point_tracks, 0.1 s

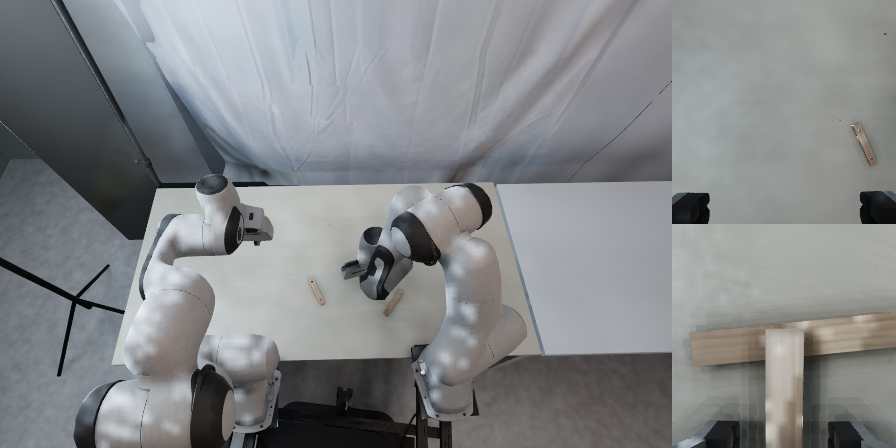R 117 176 1349, 0 50 87, 95 -27 15, 44. L -273 52 1065, 0 50 87, 100 -2 1, 78. Camera 1281, 0 -49 -87
0: (370.7, 258.4, 1.246)
1: (359.9, 274.8, 1.345)
2: (376.3, 269.8, 1.354)
10: (230.3, 221.0, 0.961)
11: (257.9, 241.9, 1.065)
12: (223.7, 242.6, 1.064)

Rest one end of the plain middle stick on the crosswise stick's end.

0: (370.9, 258.9, 1.247)
1: (365.8, 273.5, 1.350)
2: (371.0, 272.0, 1.353)
